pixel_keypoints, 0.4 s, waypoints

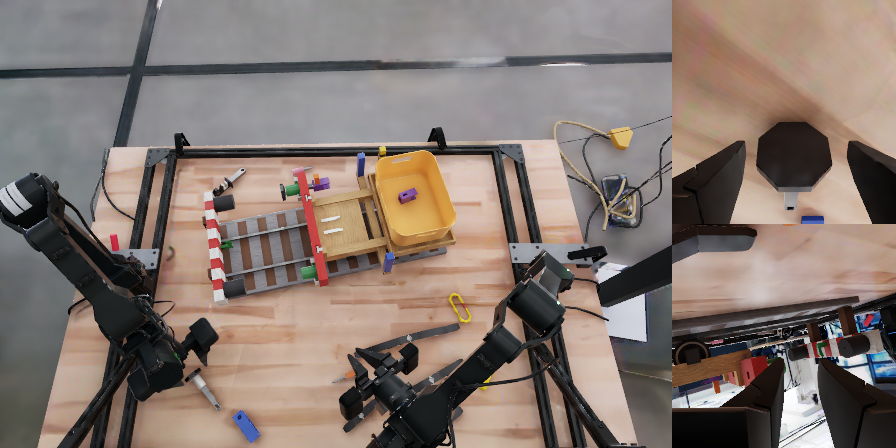R 39 264 907, -61 -44 65, -78 44 -44, 17. L -303 315 949, 25 63 73, 75 -61 27, 54. Camera 1017, -1 -43 -90

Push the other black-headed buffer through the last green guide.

R561755500527685502511704499 L327686500364714495351729507
